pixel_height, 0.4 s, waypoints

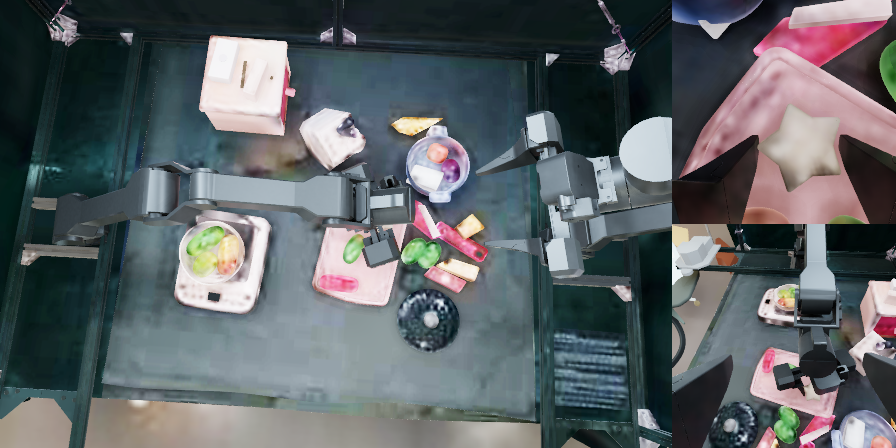R 191 561 132, -82 56 -6, -6 1 100, 86. L 87 898 189, 37 92 12, 30 0 -95, 49. Camera 925, 0 98 19, 100 0 0

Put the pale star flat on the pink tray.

R490207364500500500501 L379218028500500500518
